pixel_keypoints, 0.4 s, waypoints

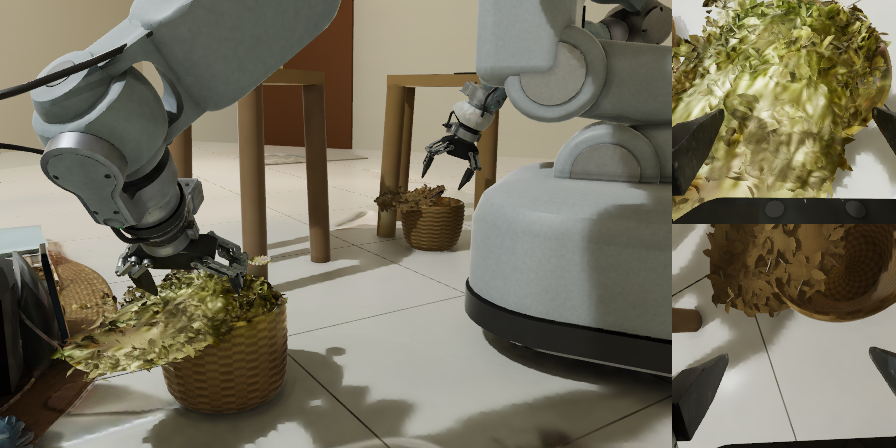R 253 -97 1355, -36 83 43, 92 26 28, 101. L -168 85 681, 5 57 82, 100 -1 -6, 101. Camera 401, 0 -97 -23

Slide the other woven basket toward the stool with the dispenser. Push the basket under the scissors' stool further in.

R613446497579501530629502511 L377632472433726469325711445
